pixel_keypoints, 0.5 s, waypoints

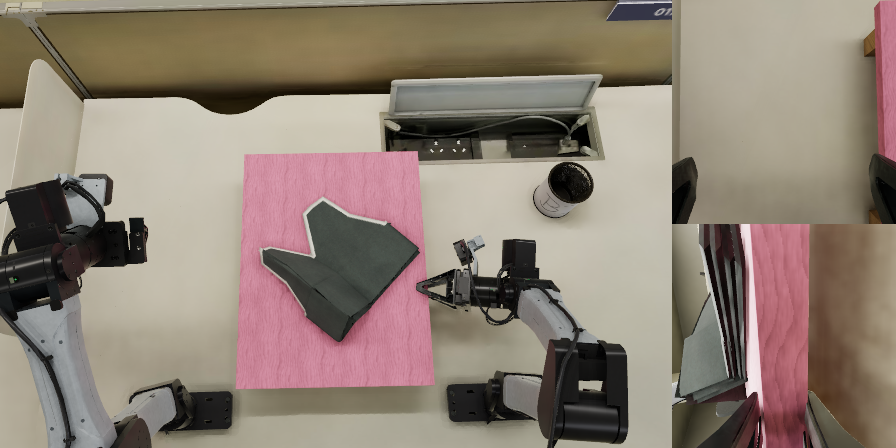R 171 123 1041, -95 -3 30, 28 30 91, 25. L -354 14 851, -2 -18 98, 100 -2 2, 98. Camera 1126, 0 -31 -95

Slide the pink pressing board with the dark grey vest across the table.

R657601500593591515595594493 L243540500
